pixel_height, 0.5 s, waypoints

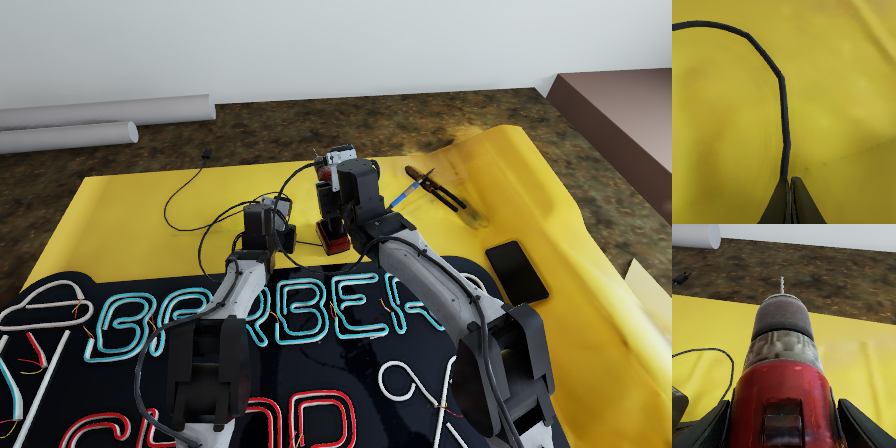R -8 501 550, -31 34 89, 95 -1 33, 51. L -133 681 579, 18 52 84, 98 0 -21, 2. Camera 706, 0 76 65, 100 0 0

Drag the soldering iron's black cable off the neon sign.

R332187191501499500459 L285227025500500500498
